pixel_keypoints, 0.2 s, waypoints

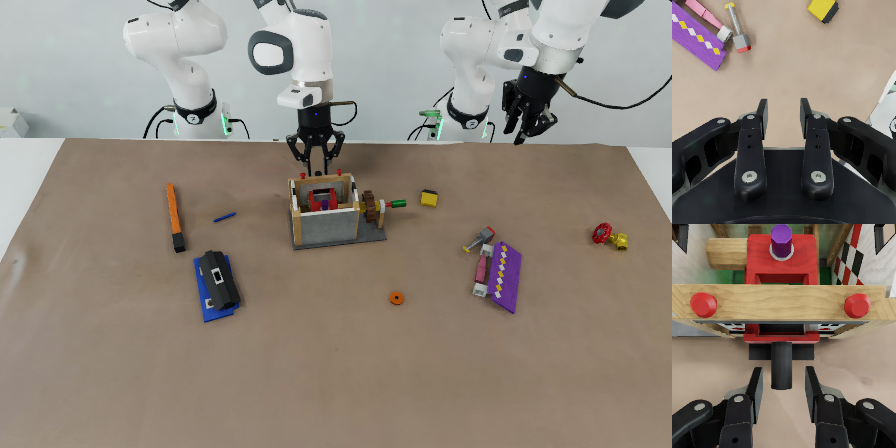R -45 -130 1053, 3 87 49, -99 11 -12, 36. L 372 -187 906, -2 60 80, -36 -75 55, 33. Camera 853, 3 -60 -80

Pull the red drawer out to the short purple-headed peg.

R480352504492422504472425505 L700293500670354500685378500
